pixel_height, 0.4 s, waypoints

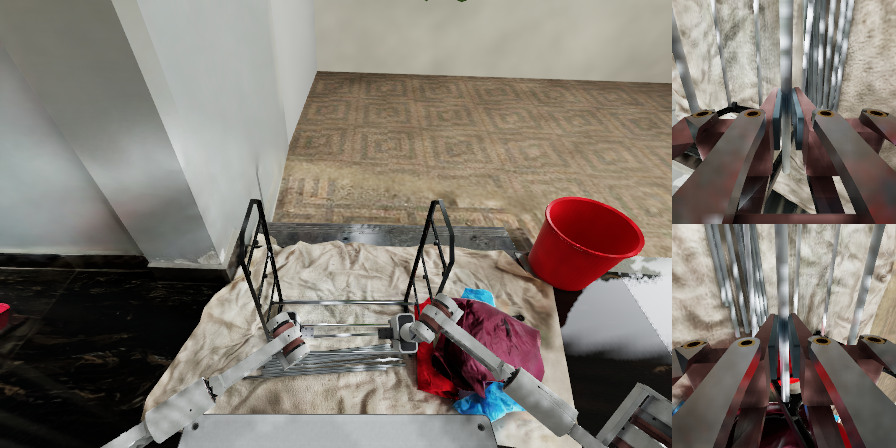R 158 878 428, -3 90 43, -3 -43 90, 8. L -113 888 423, 1 94 35, 3 35 -94, 8. Base. Camera 1051, 0 71 71, 100 0 0

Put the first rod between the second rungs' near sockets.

R391334173500500500514 L298337163500500500497 B500500500
